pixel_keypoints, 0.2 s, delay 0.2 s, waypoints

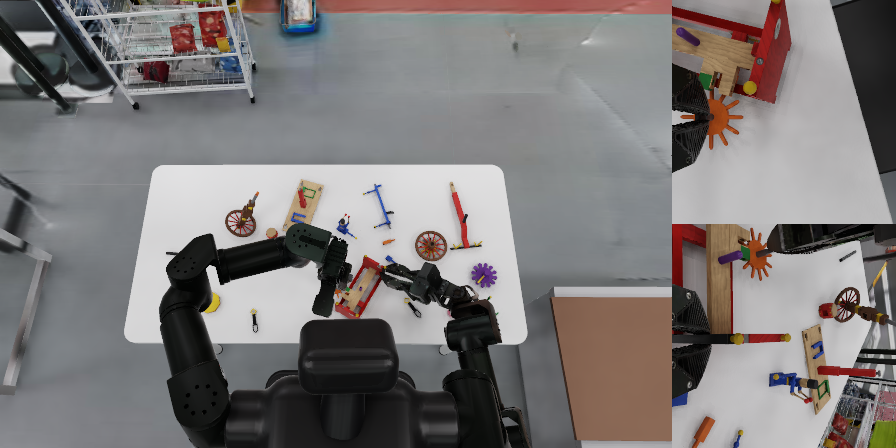R 143 143 1324, -74 -23 64, 52 -79 32, 8. L -1 179 1300, 1 38 93, -96 -25 11, 5. Camera 1346, -1 -37 -93

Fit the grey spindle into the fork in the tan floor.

R582591500546576501549568499 L504579496501595496507597496
